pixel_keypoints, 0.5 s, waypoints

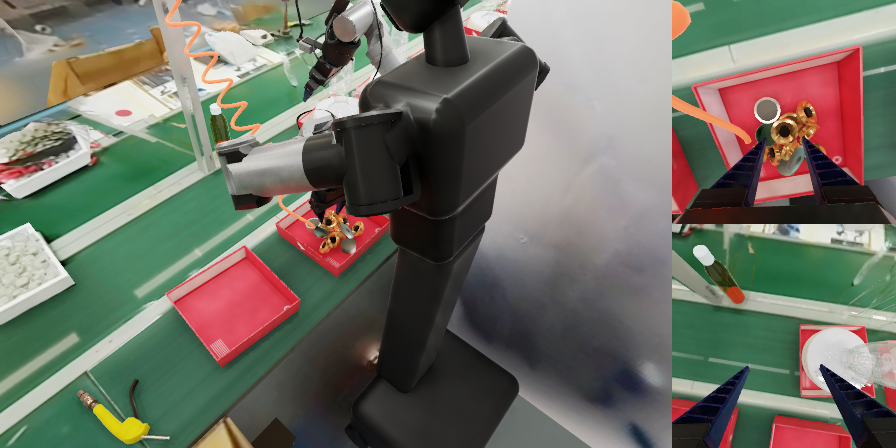R -66 -407 1345, -47 36 81, 53 -62 58, 103. L -19 -23 1216, -12 57 81, 79 -44 43, 55. Camera 942, 2 -68 -73

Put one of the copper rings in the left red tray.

L497452510505482511480502508
